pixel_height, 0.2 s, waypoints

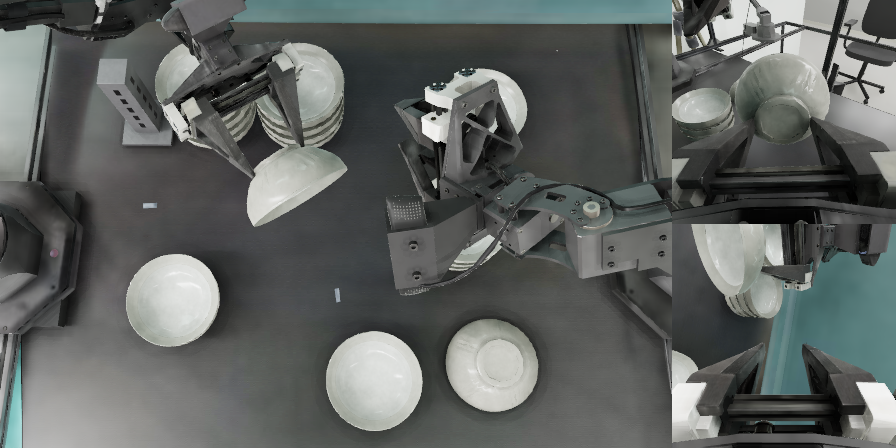R 62 518 233, -54 55 63, -16 -81 57, 37. L -74 595 240, 52 20 -83, -83 -10 -55, 56. Camera 799, -1 96 26, 100 1 0

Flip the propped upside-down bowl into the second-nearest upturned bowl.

R399135310496495527501 L308124239478488481459
